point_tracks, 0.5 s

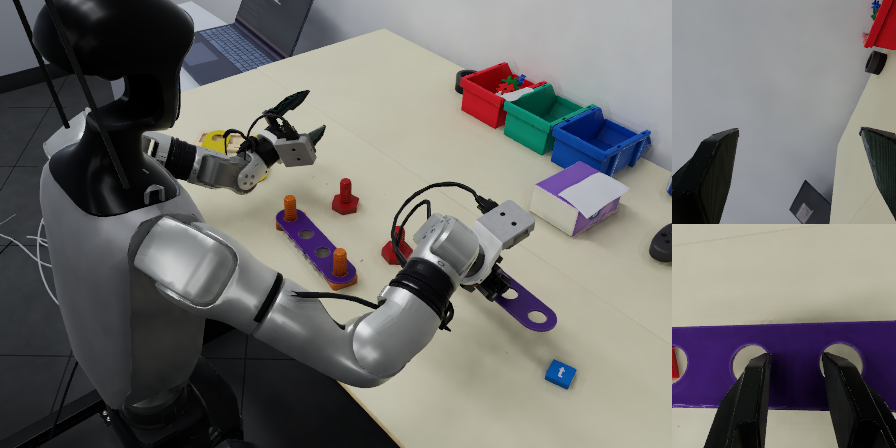R 217 75 904, 54 31 78, 53 59 -61, 30. L -41 -193 1153, 69 -65 33, 35 69 63, 71. Camera 708, 0 -78 -63
0: (460.5, 254.6, 0.811)
1: (483.6, 267.4, 0.920)
2: (508.1, 290.9, 0.889)
10: (262.3, 155.0, 1.113)
11: (321.9, 133.1, 1.182)
12: (302.4, 91.1, 1.124)

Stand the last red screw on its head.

0: (460.6, 254.7, 0.811)
1: (490.8, 274.4, 0.910)
2: (500.6, 283.9, 0.898)
10: (258.3, 156.8, 1.122)
11: (305.7, 127.7, 1.205)
12: (273.7, 89.9, 1.160)
